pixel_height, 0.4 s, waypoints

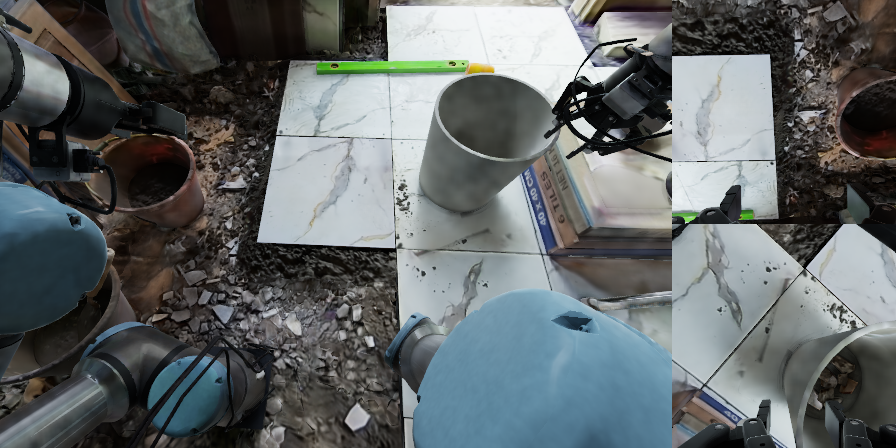R 407 420 361, -9 99 10, -59 -14 79, 48. L -290 339 323, 3 87 49, -100 1 6, 87. Camera 770, -2 90 43, 100 2 0

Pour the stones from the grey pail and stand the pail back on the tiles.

R554147312490519508499
